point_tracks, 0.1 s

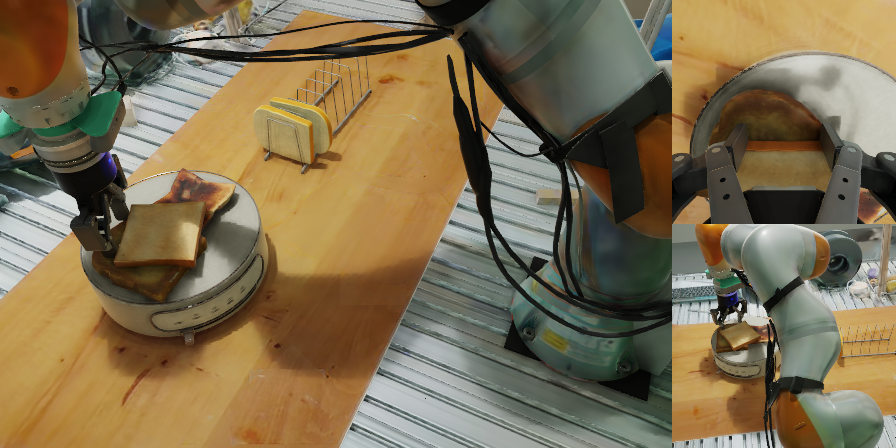R -325 16 849, 4 67 74, -1 -74 67, 69. Camera 744, -4 -67 -74
0: (87.8, 175.3, 0.760)
1: (109.6, 257.8, 0.819)
2: (124.5, 212.7, 0.879)

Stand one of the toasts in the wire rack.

0: (91.5, 176.7, 0.753)
1: (116.5, 259.5, 0.812)
2: (125.0, 214.5, 0.872)
